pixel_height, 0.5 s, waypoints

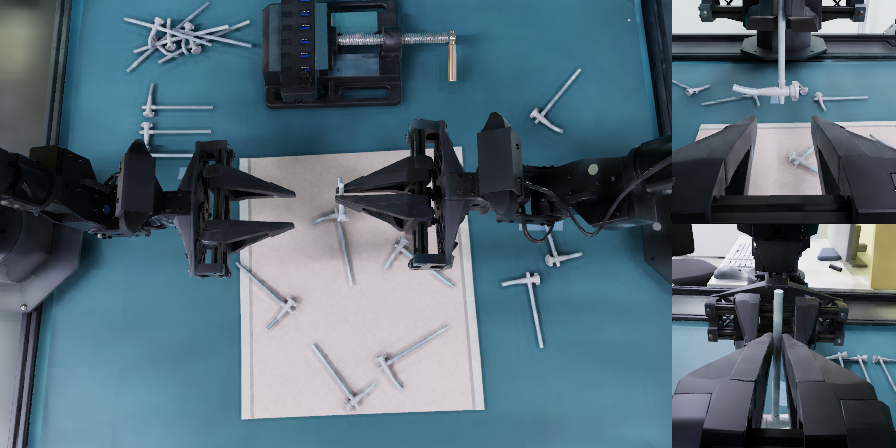R -4 584 162, -100 -4 0, 0 0 100, 3. L -80 638 161, 100 -2 1, 1 0 -100, 29. Camera 784, -3 97 22, 100 3 0

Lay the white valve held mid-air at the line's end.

R351195200500500500497 L337202170500500500501
